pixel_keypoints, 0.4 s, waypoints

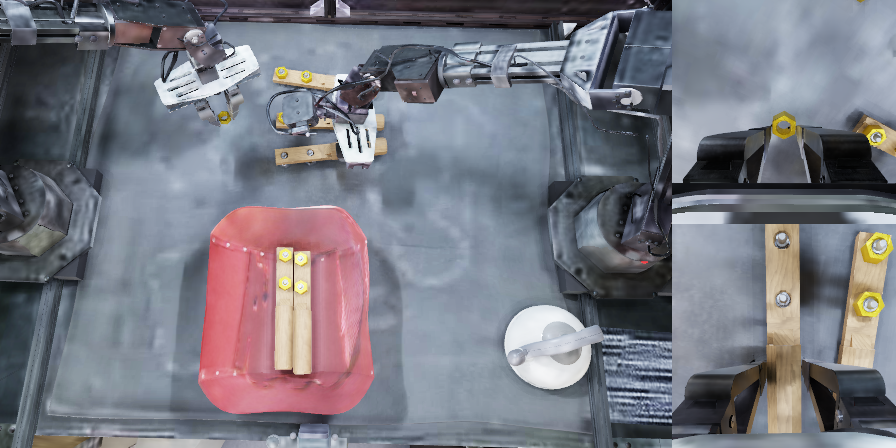R 10 -128 877, -22 33 92, -9 -94 32, 26. L -186 -178 858, -1 31 95, 90 -42 14, 18. Camera 831, 0 -30 -95

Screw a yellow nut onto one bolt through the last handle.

R525332500506395505506380495 L395293492414351491402358494
